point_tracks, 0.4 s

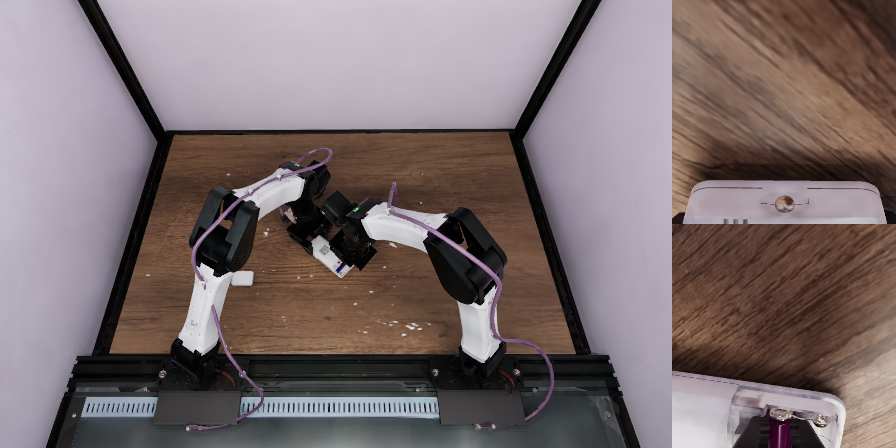R 29 93 1022, -14 45 89, 76 62 -20, 7. L -50 54 1057, 22 67 71, 68 -62 39, 53. Camera 946, -1 -52 -85
0: (355.3, 241.3, 0.916)
1: (343.1, 256.8, 1.025)
2: (351.0, 263.4, 1.019)
10: (305.1, 212.9, 0.972)
11: (326.6, 235.4, 1.071)
12: (307.5, 252.9, 1.042)

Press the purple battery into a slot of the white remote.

0: (352.0, 237.2, 0.885)
1: (340.1, 254.4, 0.993)
2: (348.0, 261.0, 0.988)
10: (305.1, 213.1, 0.973)
11: (321.3, 240.5, 1.064)
12: (313.0, 248.2, 1.051)
